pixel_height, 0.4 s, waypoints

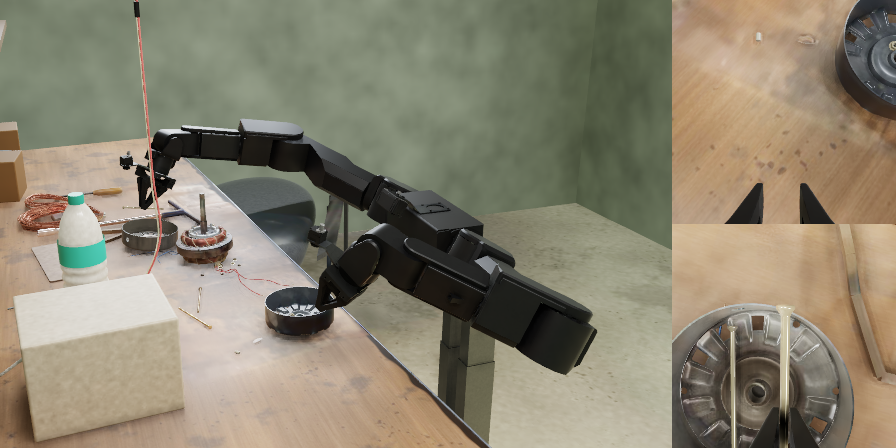R -488 644 1908, -37 88 -30, -64 -1 77, 5. L -21 614 1272, -54 78 32, 51 1 86, 18. Base. Camera 750, 0 34 94, 100 0 0

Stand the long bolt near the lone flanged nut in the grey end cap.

R144206103500500500495 L324302138500500500501 B500500500
